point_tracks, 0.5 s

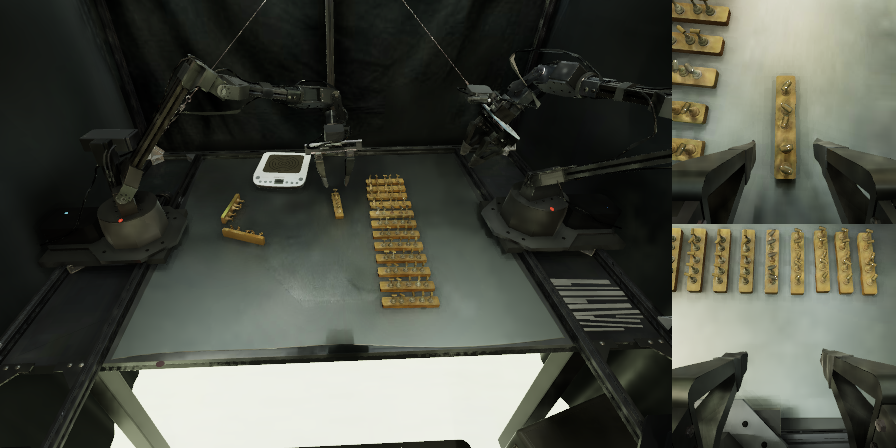R 319 -163 894, -57 65 50, -3 -63 78, 54. L 1 -110 998, 8 99 9, -99 8 -9, 44. Camera 588, -1 -79 -62
0: (508.5, 116.6, 0.834)
1: (473.4, 163.9, 0.865)
2: (464.0, 149.0, 0.923)
10: (333.0, 137.8, 0.988)
11: (324.6, 183.9, 0.996)
12: (348.1, 182.2, 1.001)

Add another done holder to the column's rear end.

0: (508.6, 116.5, 0.834)
1: (473.4, 163.9, 0.865)
2: (463.9, 148.9, 0.923)
10: (333.1, 137.3, 0.984)
11: (324.2, 183.5, 0.992)
12: (348.3, 181.9, 0.997)
